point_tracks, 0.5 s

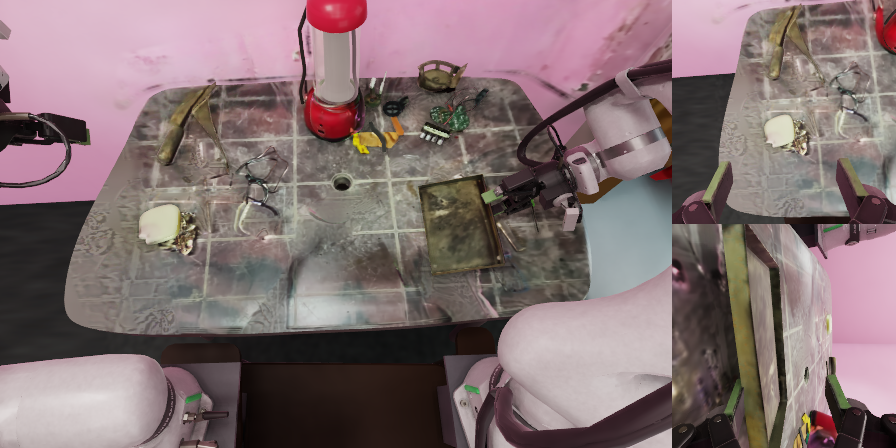R 335 -40 873, -89 39 22, -38 -39 -84, 72. L -400 -123 556, -1 -9 100, 100 -1 1, 91. Camera 849, -1 -42 -91
0: (540.8, 183.7, 0.846)
1: (487.7, 214.5, 0.911)
2: (485.3, 197.0, 0.834)
10: (-21.3, 123.7, 0.436)
11: (93.7, 137.3, 0.556)
12: (15.0, 138.0, 0.555)

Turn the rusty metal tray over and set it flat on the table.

0: (543.1, 186.8, 0.849)
1: (491.6, 219.6, 0.926)
2: (487.0, 200.3, 0.834)
